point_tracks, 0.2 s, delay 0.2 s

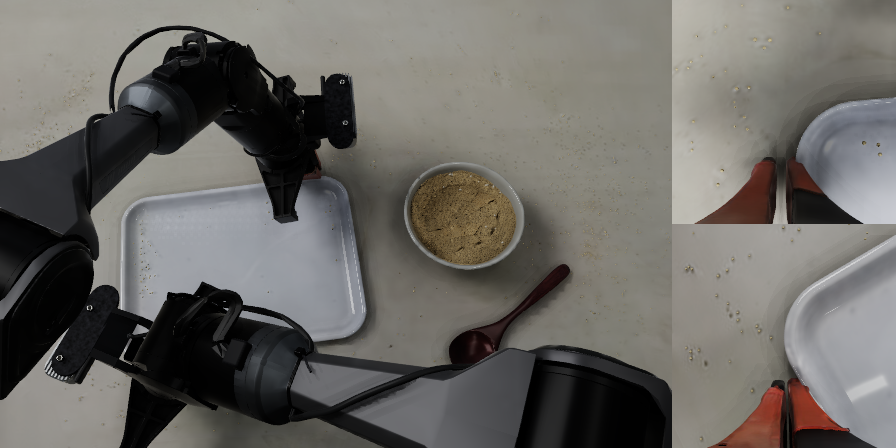R -173 151 623, -31 30 90, 35 -85 40, 2. L -29 -62 722, 34 28 90, 4 95 -31, 2. Camera 642, 0 -42 -91
0: (174.3, 361.6, 0.515)
1: (160.1, 383.2, 0.619)
2: (170.1, 362.6, 0.627)
10: (265.9, 127.6, 0.615)
11: (311.2, 179.5, 0.719)
12: (310.7, 162.2, 0.726)

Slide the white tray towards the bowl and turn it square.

0: (173.1, 355.9, 0.514)
1: (158.7, 377.0, 0.619)
2: (168.7, 356.8, 0.627)
10: (268.9, 127.6, 0.615)
11: (314.0, 181.3, 0.718)
12: (313.6, 163.7, 0.725)
